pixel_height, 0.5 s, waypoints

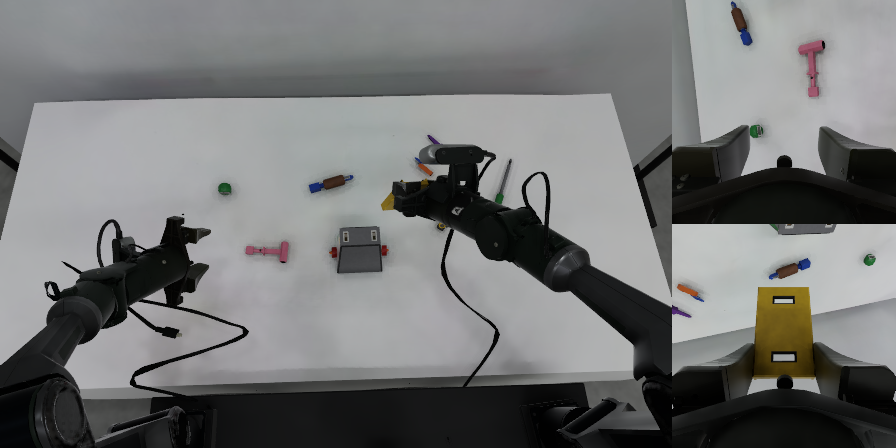R 112 710 353, -43 66 62, -90 -36 -24, 48. L -250 784 274, 31 78 55, -11 60 -79, 58. Camera 954, -2 93 38, 100 2 0

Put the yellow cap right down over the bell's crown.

R409198217465526523456 L200250170500500500501
